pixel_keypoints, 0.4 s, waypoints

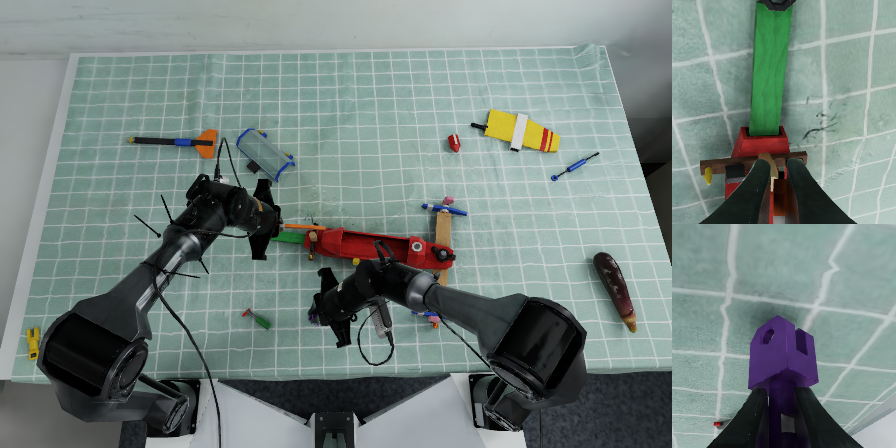R -38 179 870, -49 43 76, 26 90 -34, 11. L -115 3 869, 26 15 95, 5 -99 14, 6. Camera 928, 0 -36 -93

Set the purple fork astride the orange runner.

R511607491478629488481645493 L414486500442494500441510501
